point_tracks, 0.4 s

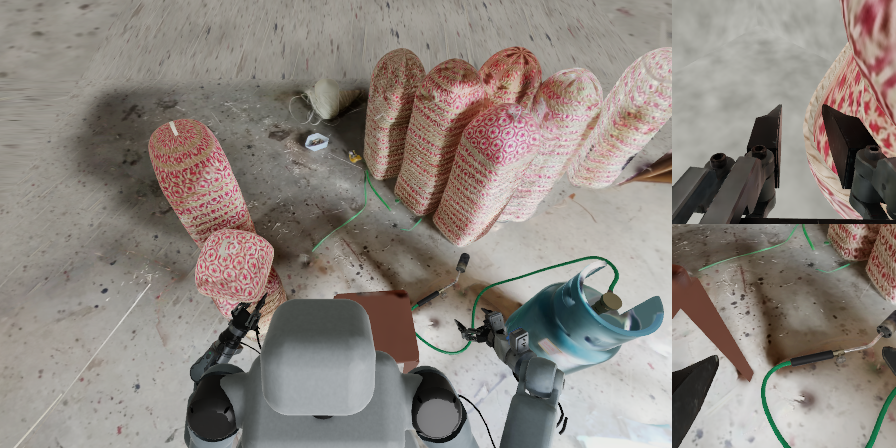R 428 292 1189, -30 -32 90, 93 -30 21, 101. L -231 215 1146, 57 -82 -3, -76 -54 37, 26. Camera 1537, 0 -53 -85
0: (493.6, 336.0, 1.081)
1: (451.9, 320.7, 1.176)
2: (483.9, 307.5, 1.202)
10: (240.4, 324.0, 1.150)
11: (257.0, 288.3, 1.155)
12: (267.1, 297.3, 1.138)

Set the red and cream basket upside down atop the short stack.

10: (240.1, 329.4, 1.162)
11: (256.5, 293.7, 1.171)
12: (266.8, 302.7, 1.152)
